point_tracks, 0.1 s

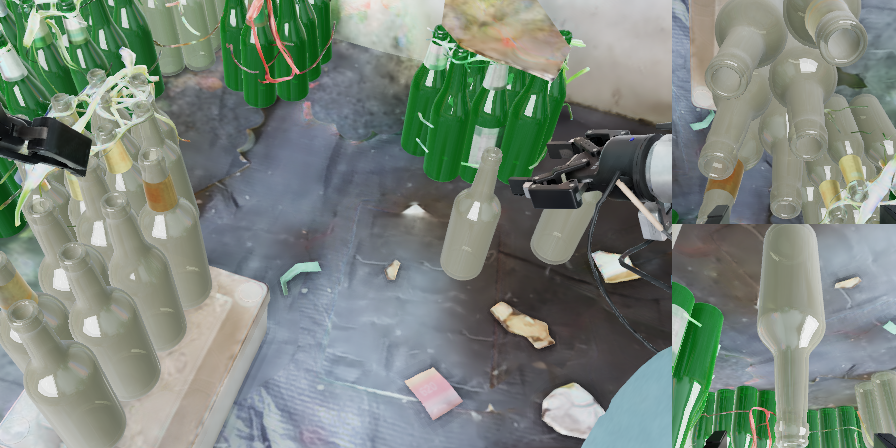R 256 -75 822, -61 -8 79, -69 55 -47, 87. L -284 -60 595, 7 18 98, -99 -11 9, 87. Camera 850, 2 -64 -77
0: (617.9, 168.1, 0.727)
1: (551.6, 147.3, 0.847)
2: (507.5, 188.5, 0.796)
10: (-46.2, 118.0, 0.477)
11: (-14.2, 155.3, 0.600)
12: (91.8, 166.8, 0.590)

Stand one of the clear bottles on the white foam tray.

0: (573.0, 166.9, 0.776)
1: (516.5, 147.5, 0.896)
2: (472.8, 186.2, 0.845)
